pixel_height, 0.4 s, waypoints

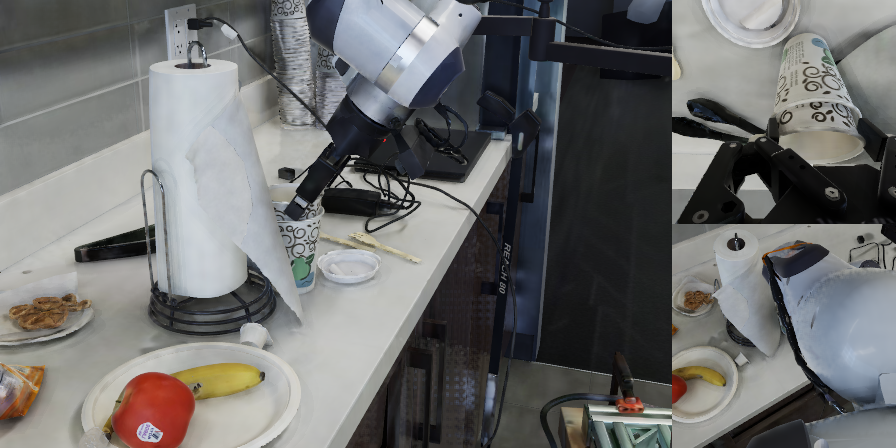R -48 380 1065, -55 82 14, -24 0 -97, 78. Camera 502, 0 36 93, 100 0 0

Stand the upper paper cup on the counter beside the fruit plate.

R299206121500500500500
